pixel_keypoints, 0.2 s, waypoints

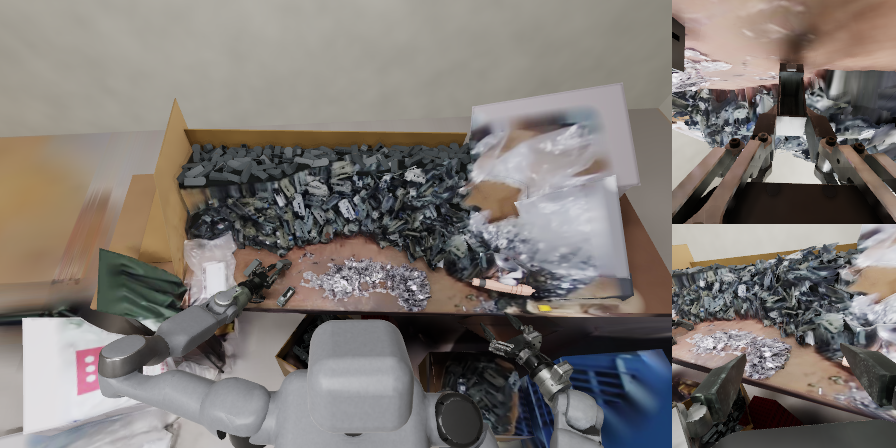R 476 287 1110, -38 -57 73, 92 -30 24, 88. L -217 163 1417, 53 -37 76, -81 -49 33, 25. Camera 1316, 1 -57 -82

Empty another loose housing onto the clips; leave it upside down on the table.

L423587501440566507447573510
